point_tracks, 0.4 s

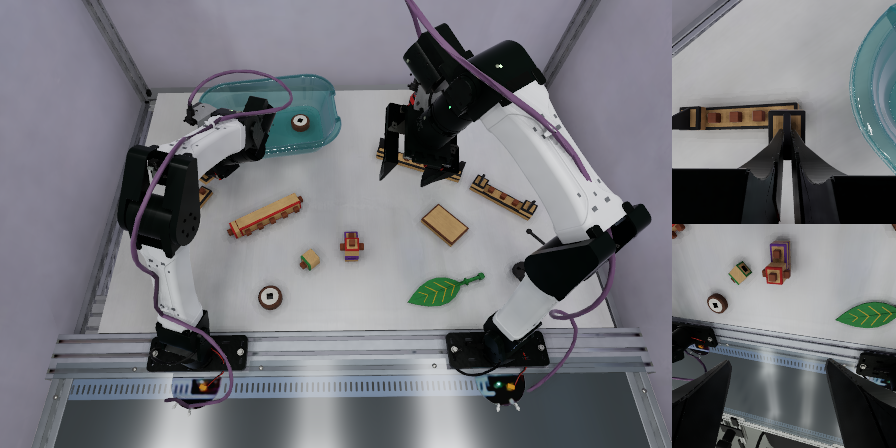R 116 -84 698, -29 25 92, 96 14 26, 73. L -301 -128 948, -78 0 62, 49 -62 61, 6. Camera 872, -1 -48 -88
0: (439.8, 145.3, 0.587)
1: (378.3, 170.4, 0.686)
2: (427.5, 179.7, 0.710)
10: (239.9, 165.2, 0.873)
11: (211.3, 166.7, 0.956)
12: (203.8, 172.5, 0.940)

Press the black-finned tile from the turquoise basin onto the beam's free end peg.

0: (439.8, 145.5, 0.588)
1: (378.1, 170.5, 0.686)
2: (427.8, 179.9, 0.711)
10: (239.2, 169.7, 0.883)
11: (207.9, 168.4, 0.959)
12: (202.4, 173.4, 0.947)
